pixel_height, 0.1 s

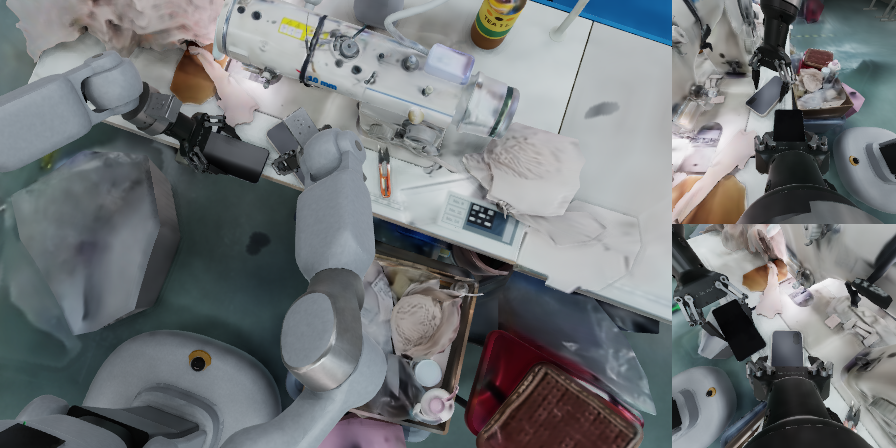R -77 1198 336, -24 91 33, 81 0 59, 92. L -210 1196 315, 57 80 -20, -34 0 -94, 76. Camera 1211, 0 99 15, 100 0 0

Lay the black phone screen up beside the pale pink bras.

R297147011500500500460 L233157011500500501521
